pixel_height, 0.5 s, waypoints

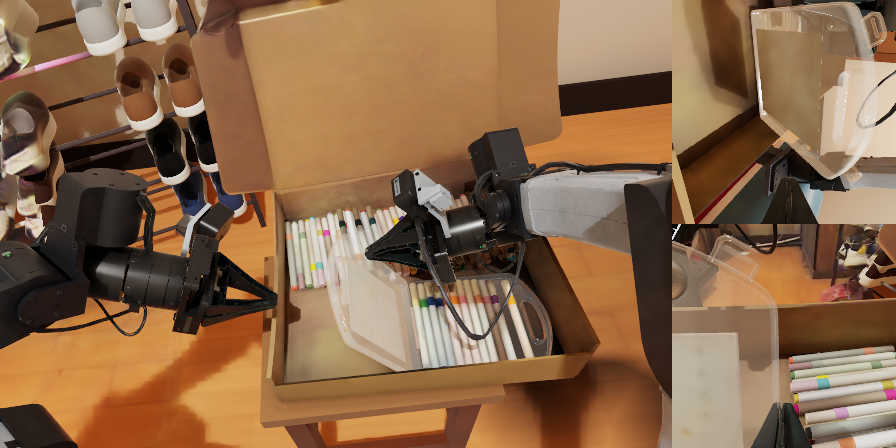R -3 492 352, -96 26 -2, -2 1 100, 2. L -130 447 267, 88 47 2, 47 -89 1, 0. Camera 589, -9 77 63, 99 11 0

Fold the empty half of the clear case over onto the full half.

R376252097500500500498 L313299124500499505500
